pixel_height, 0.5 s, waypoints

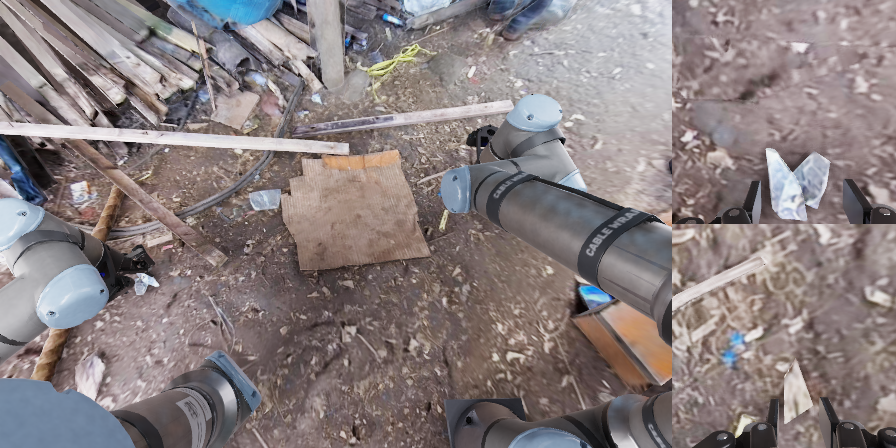R 345 712 400, 0 100 1, 100 0 -4, 31. L -446 694 177, 0 100 0, -79 0 -62, 59. Camera 748, 0 91 42, 100 0 0

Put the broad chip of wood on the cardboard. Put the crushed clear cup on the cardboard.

R464203015500499500499 L144284028500500500499
